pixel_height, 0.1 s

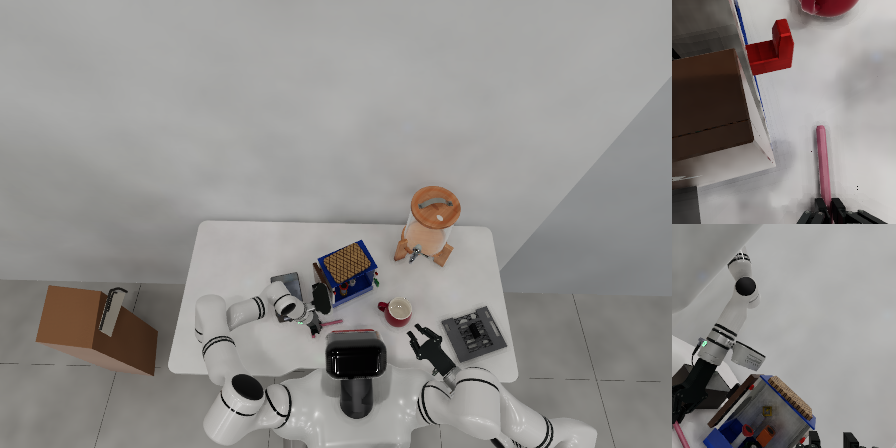R 224 1148 308, -61 0 79, 61 -64 47, 25. L -59 1382 394, 27 96 5, 21 -1 -98, 9. Camera 1396, 0 87 50, 100 0 0

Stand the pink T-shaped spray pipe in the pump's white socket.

R412332248 L319324027499498499491
